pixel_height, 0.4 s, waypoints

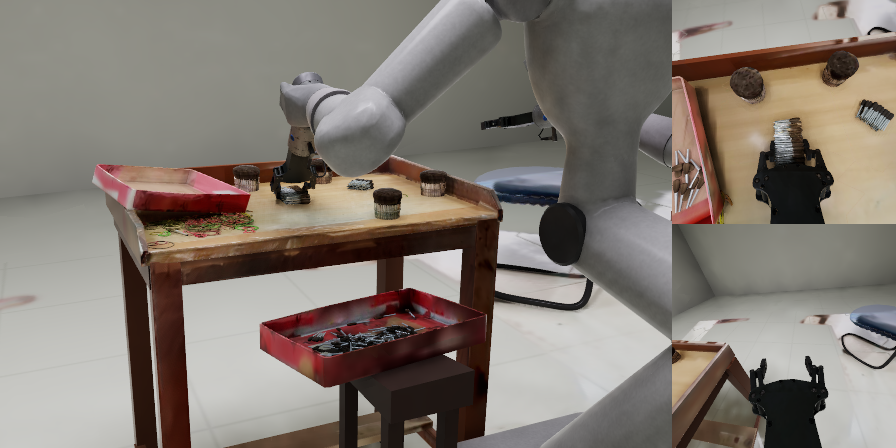R 396 228 1783, -54 25 80, 83 4 55, 70. L -92 328 1491, -19 78 59, 95 0 30, 51. Camera 348, 0 26 97, 100 0 0

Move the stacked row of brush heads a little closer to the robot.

L293186031500500500458
